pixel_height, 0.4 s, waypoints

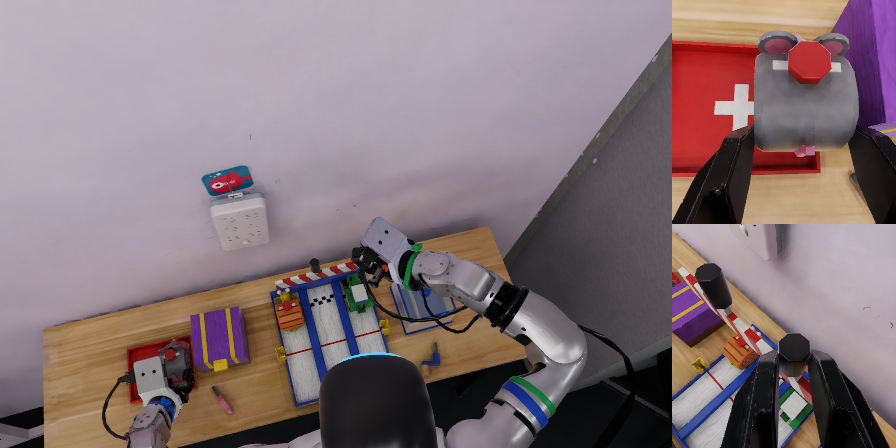R 27 876 374, -71 57 41, 49 0 87, 16. L -325 1094 222, -5 72 69, 97 -13 22, 52. Camera 1159, -1 90 44, 100 1 0

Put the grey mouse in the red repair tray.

R359256283500500500484 L170376055502499502459
